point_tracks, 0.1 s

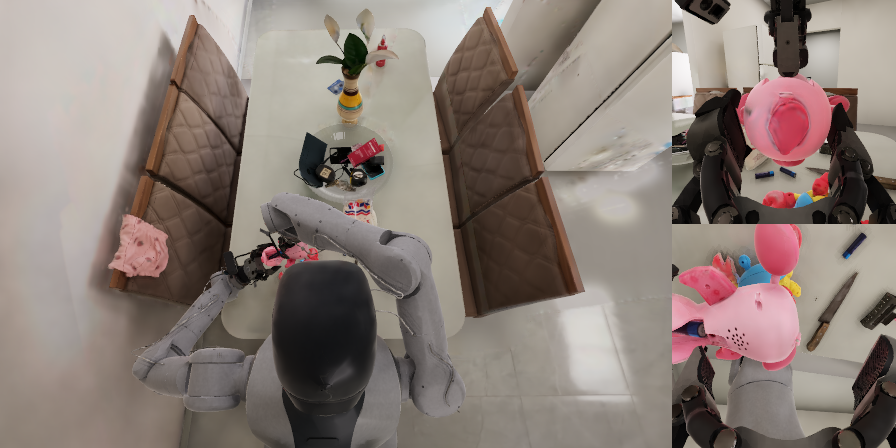R -105 61 1032, 8 36 93, 94 -33 4, 120. L -200 104 1053, 79 -48 -37, 36 86 -36, 68. Camera 1237, -1 -38 -93
0: (295.4, 230.4, 0.921)
1: (281.9, 250.7, 1.029)
2: (323.8, 235.9, 1.036)
10: (248.8, 272.1, 1.097)
11: (278.4, 268.4, 1.037)
12: (270.5, 244.2, 1.068)

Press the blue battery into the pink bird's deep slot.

0: (295.1, 230.6, 0.923)
1: (281.8, 250.6, 1.032)
2: (323.6, 235.7, 1.038)
10: (248.8, 272.1, 1.097)
11: (276.6, 262.7, 1.045)
12: (272.3, 249.7, 1.061)
